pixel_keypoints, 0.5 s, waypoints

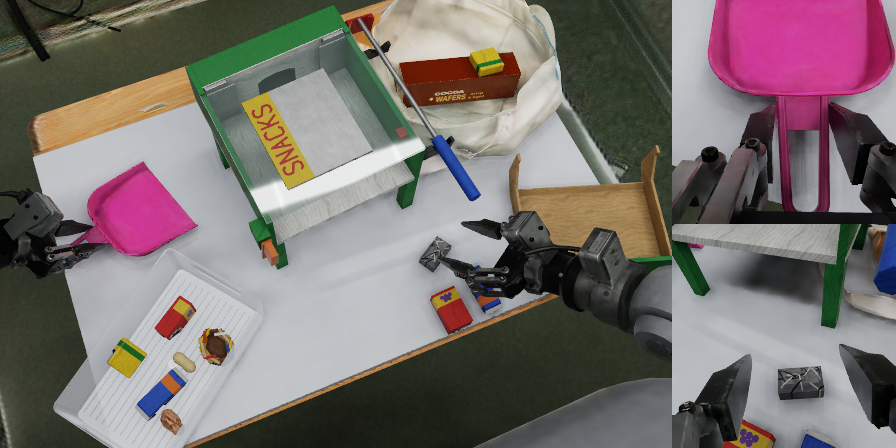R 160 25 949, -68 -22 70, 58 -75 32, 61. L -347 19 1013, 48 -8 87, 64 71 -29, 34. Camera 979, 0 -39 -92

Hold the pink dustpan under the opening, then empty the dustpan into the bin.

R691565511599566511632495511 L187532504273547501246493507
